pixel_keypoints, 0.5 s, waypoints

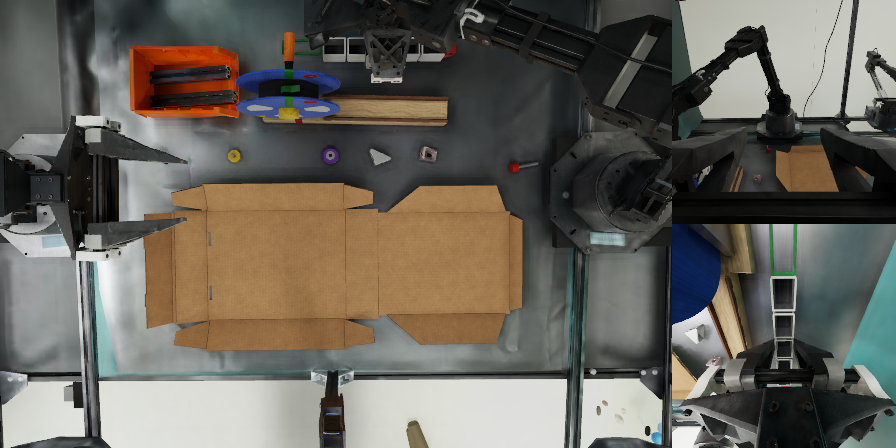R 77 -287 806, 1 -2 100, -1 -100 -2, 28. L -179 -36 533, 100 2 0, -2 100 3, 54. Camera 864, 1 3 -100

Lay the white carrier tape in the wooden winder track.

R611196464593248469594229470 L225448500
